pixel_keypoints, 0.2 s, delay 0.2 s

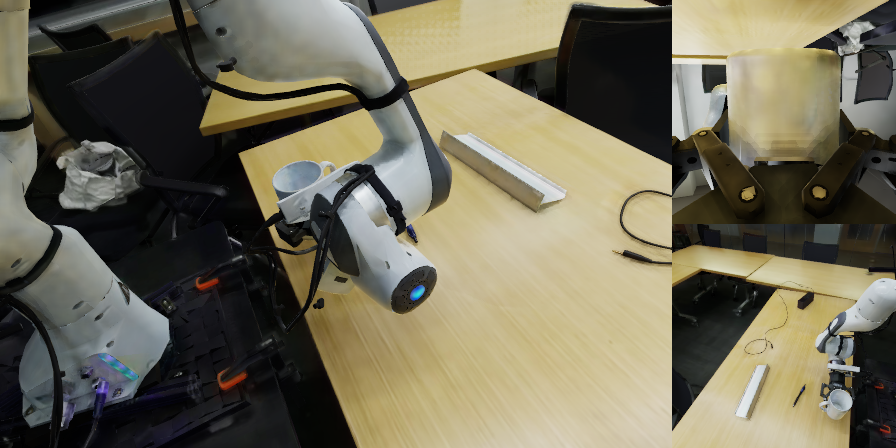R -60 -39 759, -45 -35 82, -85 46 -27, 86. Camera 556, -18 -73 -66

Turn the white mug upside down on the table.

R496497489482451483451475496
